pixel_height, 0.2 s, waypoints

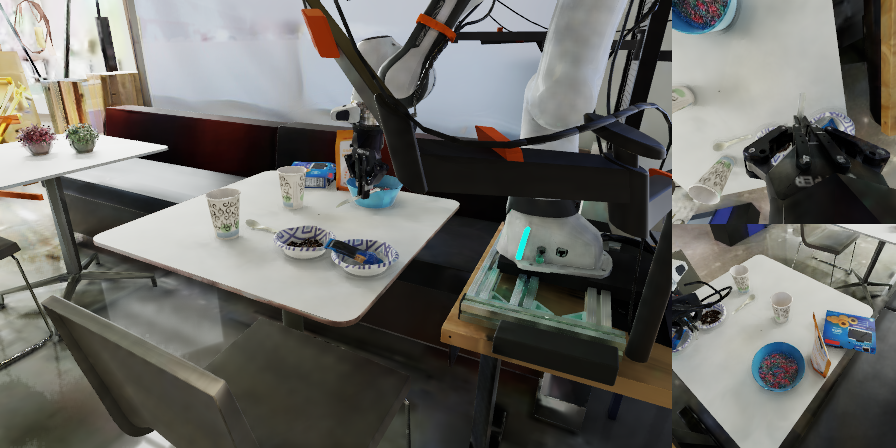R 65 335 1015, -5 100 2, 63 5 -78, 11. Camera 464, 0 38 93, 100 0 0

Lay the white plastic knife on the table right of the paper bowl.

R355189125497520499489
